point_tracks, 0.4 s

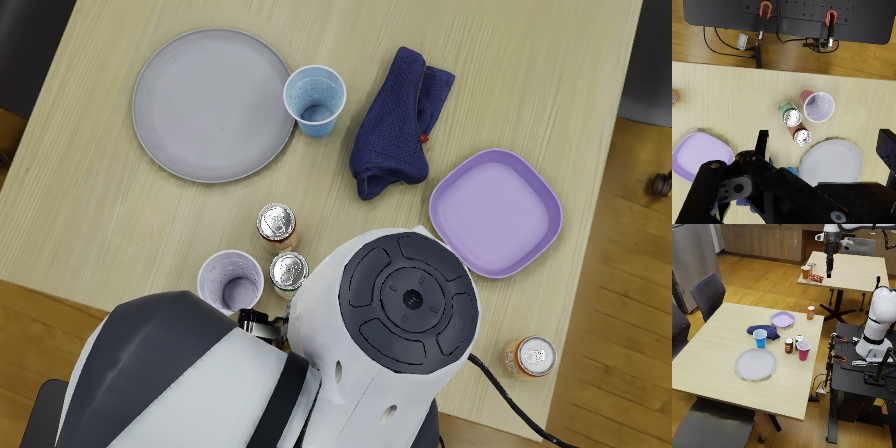R -23 113 702, -17 23 96, -97 -20 -13, 88. Camera 1222, 0 -23 -97
0: (332.6, 341.0, 0.587)
1: (369.1, 364.2, 0.709)
2: (248.8, 341.4, 0.695)

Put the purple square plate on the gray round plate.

0: (373.5, 326.0, 0.621)
1: (376.6, 346.0, 0.740)
2: (309.4, 328.9, 0.732)
